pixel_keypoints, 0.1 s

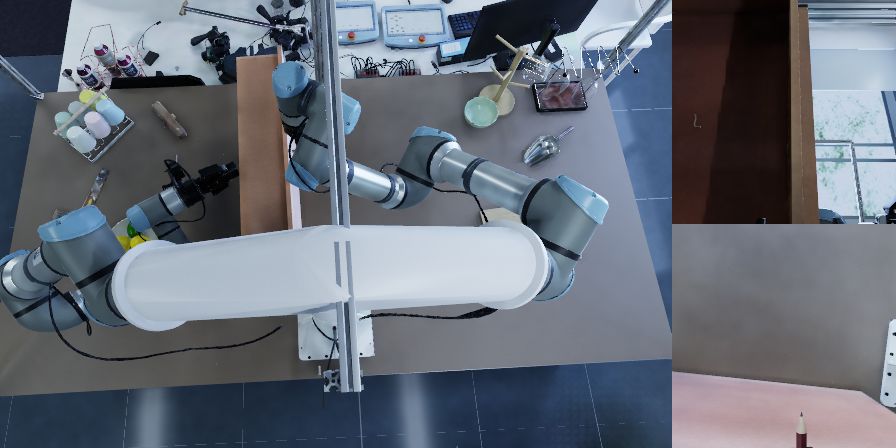R -91 -209 1227, 3 31 95, 19 93 -30, 6. L -304 -163 1333, 86 -49 17, 1 -31 -95, 49. Camera 1633, 0 -31 -95

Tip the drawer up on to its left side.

R442355520446384517448393519 L362447500396412503401425497
